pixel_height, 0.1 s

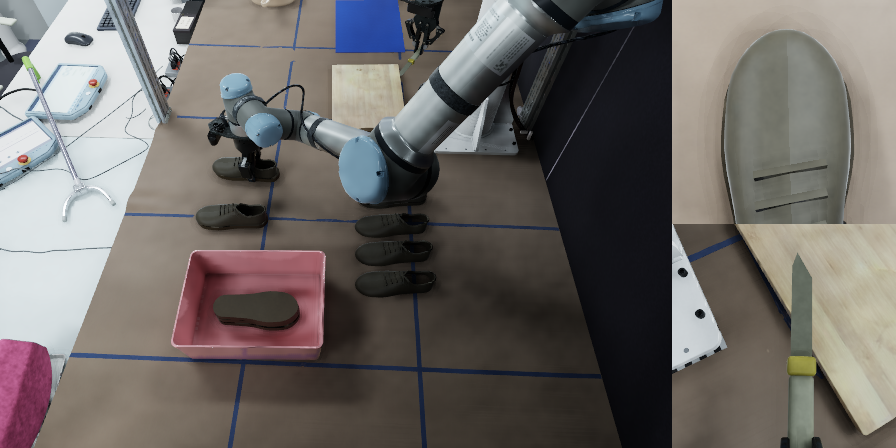R 276 931 1366, -13 97 -22, -87 0 50, 17. L -244 1012 896, 0 100 0, 17 0 99, 63. Camera 1031, 0 82 57, 100 1 0

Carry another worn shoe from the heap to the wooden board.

R419050100500500500483 L253166046500500500460
